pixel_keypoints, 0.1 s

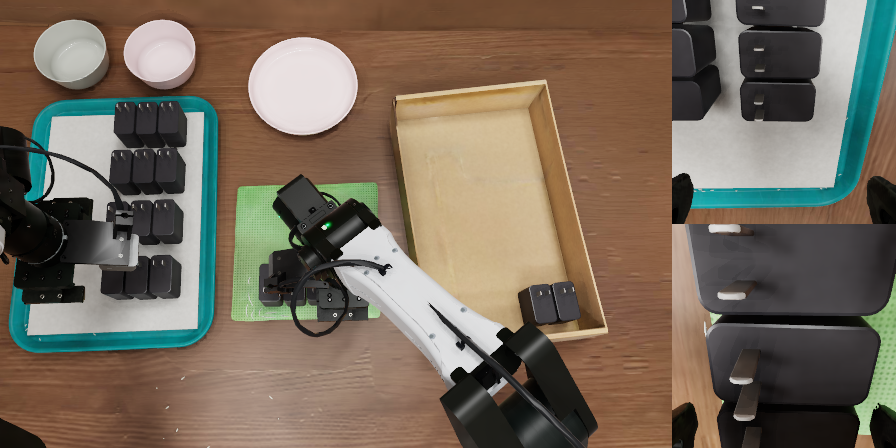R 8 84 826, 1 29 96, -3 -96 29, 83. L -338 50 744, -1 31 95, 4 95 -31, 83. Camera 877, 1 -28 -96

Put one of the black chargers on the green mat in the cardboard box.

R504556494503615502503551488 L201518500242613501250504499
